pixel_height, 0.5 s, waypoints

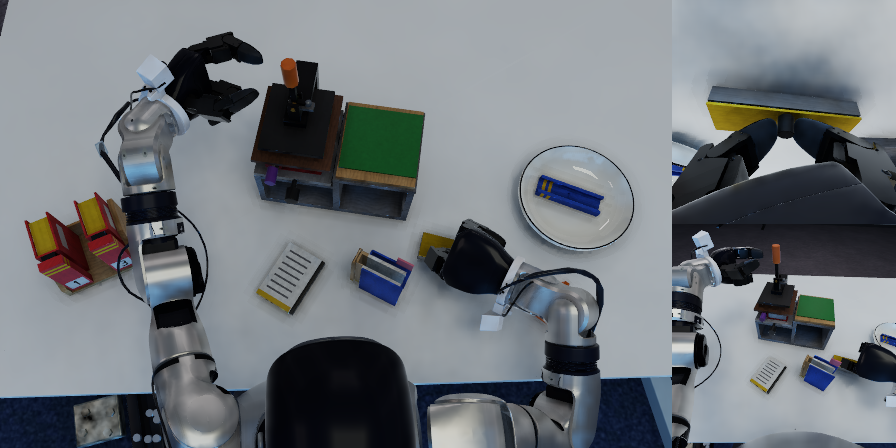R 192 817 262, 8 87 50, -99 2 12, 12, tips -12 76 126, -12 96 125, -49 43 59. L -106 594 428, 98 -17 -6, 6 -1 100, 40, tips 9 57 127, 10 106 135, 46 40 57. Camera 849, 0 93 36, 100 0 0

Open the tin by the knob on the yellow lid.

R460250041468531517492t500500500 L212074261528468517506t500500500i500500500
